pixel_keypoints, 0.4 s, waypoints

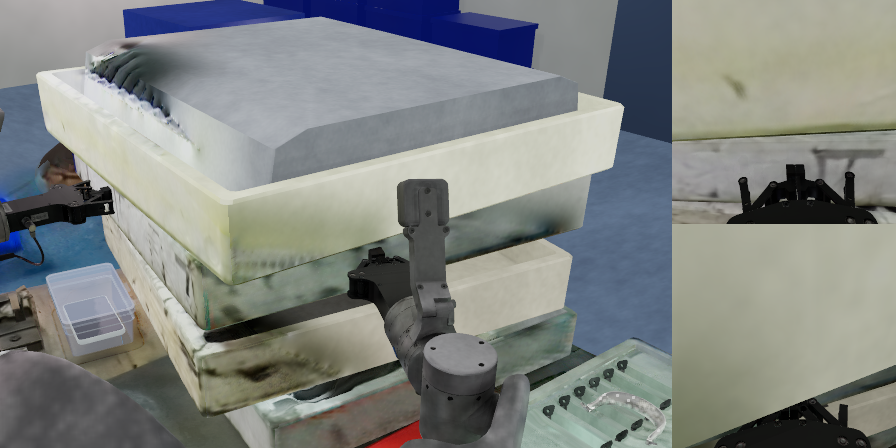R 45 38 843, -21 -40 89, 98 -8 19, 0. L -303 -40 1008, 81 -24 53, 58 34 -74, 0. Camera 703, 1 -91 -42

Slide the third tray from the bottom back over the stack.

R565625510526546508542544508 L188483509282456508277449508
